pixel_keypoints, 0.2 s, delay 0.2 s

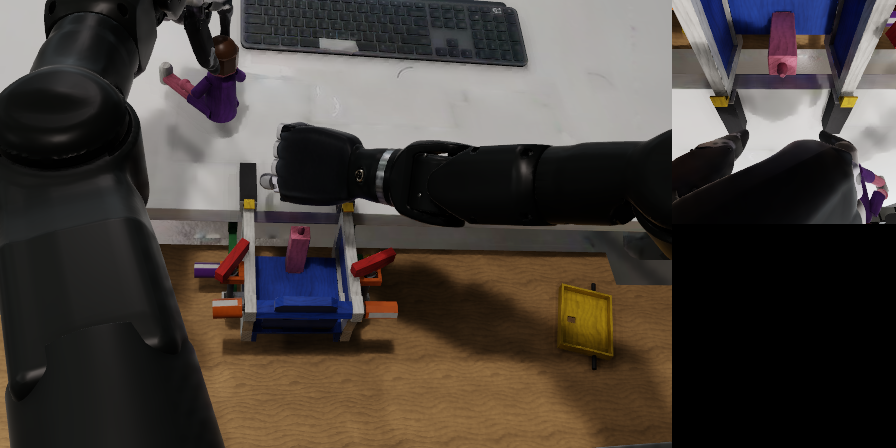R -40 -50 849, -16 7 98, -99 -2 -16, 62, tips -22 77 170, -24 153 176, -27 102 120, -46 104 116, -64 103 111. L -131 -189 835, 11 60 79, 14 -80 58, 35, tips -6 88 165, -5 143 176, 7 99 121, 26 105 118, 44 109 116. Camera 713, 14 -57 -81

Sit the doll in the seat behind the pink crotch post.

R479412500498436500431433500t500499500i500501500 L354125501384243489380260513m500500500l500500500
